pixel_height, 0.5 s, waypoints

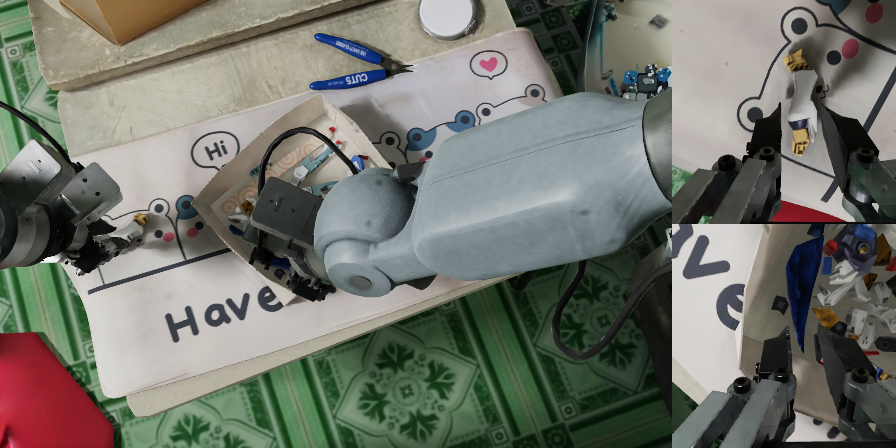R -44 950 250, -25 96 16, 37 -6 93, 18. L -254 958 284, 24 94 24, 69 0 -72, 24. Camera 980, 0 95 30, 100 0 0

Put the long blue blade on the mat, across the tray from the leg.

R298266021500500500499 L117237022500500500500
